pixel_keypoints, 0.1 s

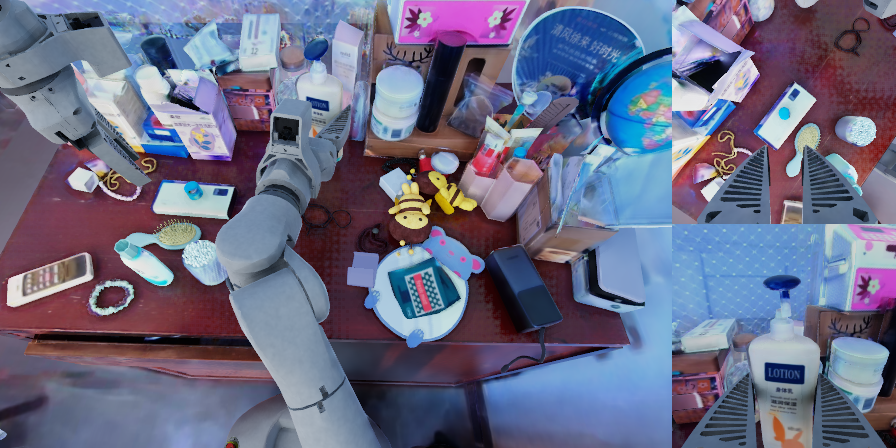R -25 -200 596, 19 -71 68, 98 17 -10, 81. L -313 -90 527, 9 43 90, 55 73 -40, 45. Base. Camera 567, -1 -48 -88

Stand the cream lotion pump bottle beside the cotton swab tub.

R464404477461339476495345485 L240329500307436498293393502 B500500500
